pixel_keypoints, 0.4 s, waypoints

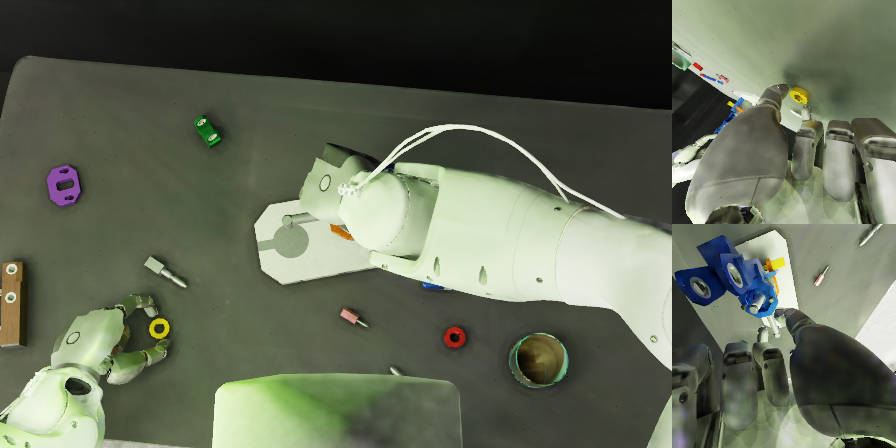R 10 -20 909, 20 8 98, 66 72 -20, 23, tips -50 -74 198, -47 -104 196, -29 -73 101, -9 -77 96, 10 -85 87. L -269 157 1036, 46 6 89, -45 -84 29, 40, tips -48 72 197, -47 120 196, -23 80 98, -2 81 92, 15 86 84. Camera 1053, 0 -28 -96

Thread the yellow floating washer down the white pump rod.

R512553531513536529542584526t497507502i497492503m500500500r500500500 L261666501314629501330686500t500501500i500499500m500500500
